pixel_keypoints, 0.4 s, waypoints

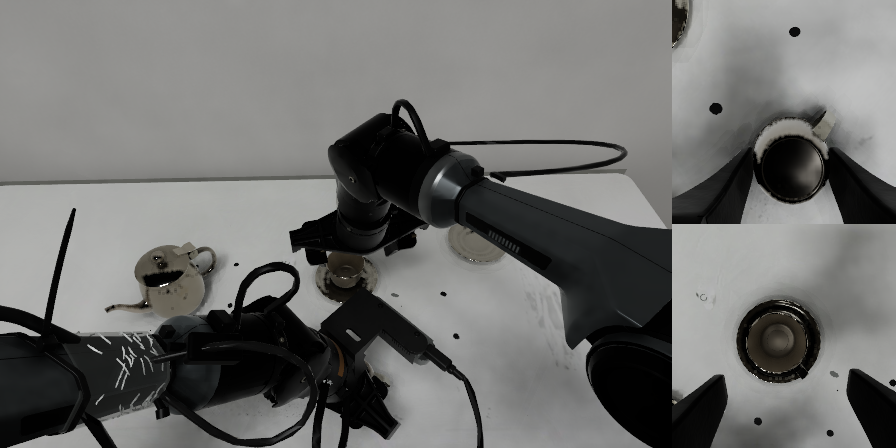R 25 36 570, -4 42 91, 98 -16 12, 81. L 20 192 523, 29 44 85, 70 51 -50, 53. Camera 538, -2 -68 -73

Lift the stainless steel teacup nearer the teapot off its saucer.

R514513627474566609546553601 L485716503532764512501717493
